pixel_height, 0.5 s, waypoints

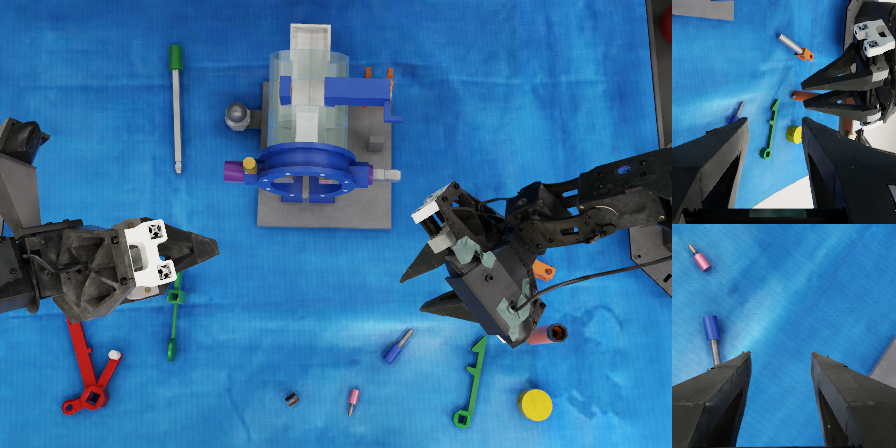R 102 670 74, -62 73 -28, -60 -21 77, 28. L -106 562 97, 75 59 31, 61 -79 3, 22. Camera 809, 2 98 21, 100 -2 0

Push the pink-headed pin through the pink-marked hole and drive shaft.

R372343086496433480501 L196250247500500500499
